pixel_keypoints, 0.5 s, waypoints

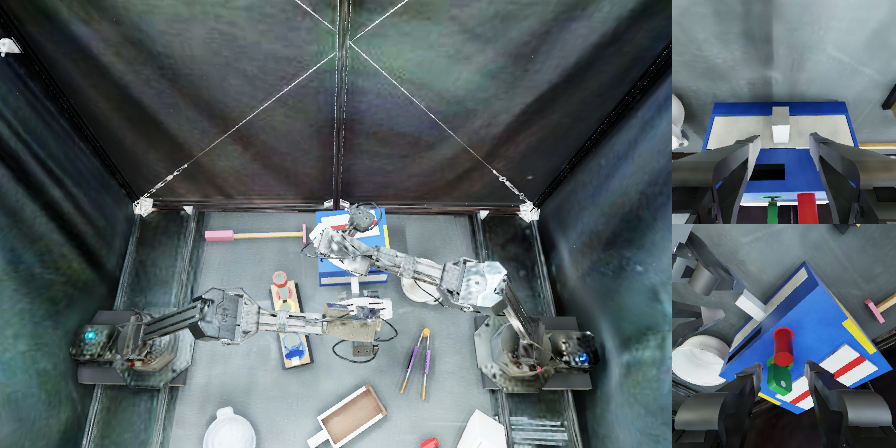R 22 82 1129, 20 19 96, -75 -61 27, 37. L 53 185 1178, -8 -15 99, -100 6 -7, 42. Camera 1228, 2 -44 -90

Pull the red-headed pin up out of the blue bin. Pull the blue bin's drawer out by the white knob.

R499547531515565529501547526 L524621527509600525528598524
